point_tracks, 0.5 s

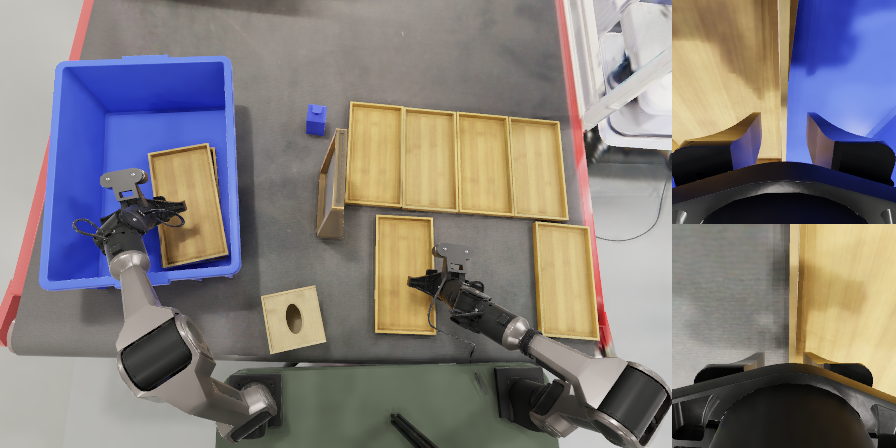R 238 121 946, -3 -8 100, -100 -6 -4, 34. L -404 -38 893, -18 -24 95, -97 21 -13, 35. Camera 952, 8 -25 -96
0: (454.5, 288.2, 0.826)
1: (449.2, 276.4, 0.947)
2: (426.3, 275.2, 0.945)
10: (137.7, 219.5, 0.779)
11: (140.3, 209.5, 0.890)
12: (165.8, 204.5, 0.897)

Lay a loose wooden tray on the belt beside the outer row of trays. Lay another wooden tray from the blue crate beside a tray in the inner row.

0: (452.0, 288.6, 0.841)
1: (445.4, 276.5, 0.961)
2: (424.5, 275.4, 0.958)
10: (143.8, 223.7, 0.808)
11: (147.0, 214.2, 0.919)
12: (170.0, 209.6, 0.926)
